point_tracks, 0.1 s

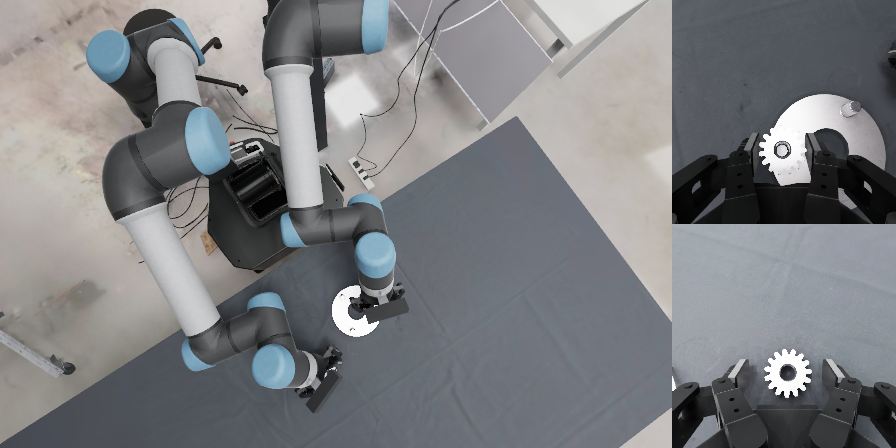R -18 392 843, 37 42 83, -61 78 -13, 65. L 109 217 834, 12 57 81, -96 27 -5, 39. Camera 926, 0 -17 -99
0: (309.5, 370.2, 0.743)
1: (339.1, 358.7, 0.848)
2: (319.4, 385.9, 0.837)
10: (376.6, 288.2, 0.736)
11: (366.7, 310.1, 0.832)
12: (388.3, 303.6, 0.835)

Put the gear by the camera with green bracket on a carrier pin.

0: (309.4, 370.2, 0.743)
1: (339.1, 358.7, 0.848)
2: (319.4, 385.9, 0.837)
10: (376.0, 287.7, 0.743)
11: (370.0, 308.3, 0.840)
12: (383.7, 304.2, 0.842)
